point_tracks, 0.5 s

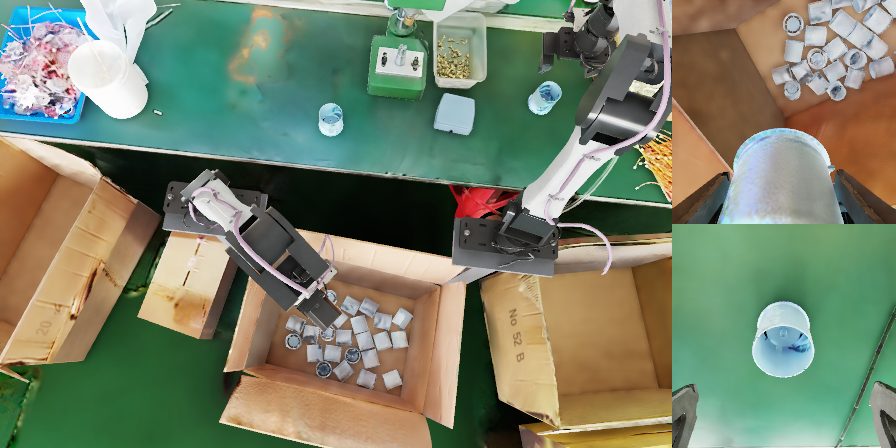R 471 -317 967, 0 24 97, 99 11 -2, 90. L -78 174 1144, -1 23 97, 77 63 -14, 51. Camera 1702, 0 -25 -97
0: (596.6, 33.1, 0.850)
1: (538.2, 67.1, 0.968)
2: (591.8, 72.7, 0.965)
10: (301.0, 291.1, 1.027)
11: (314.9, 305.2, 1.139)
12: (292.8, 286.1, 1.149)

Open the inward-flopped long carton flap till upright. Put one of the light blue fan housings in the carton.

0: (596.9, 34.4, 0.853)
1: (538.4, 68.7, 0.970)
2: (591.8, 74.7, 0.968)
10: (304.1, 300.9, 1.106)
11: (313.2, 310.2, 1.220)
12: (300.3, 298.8, 1.226)
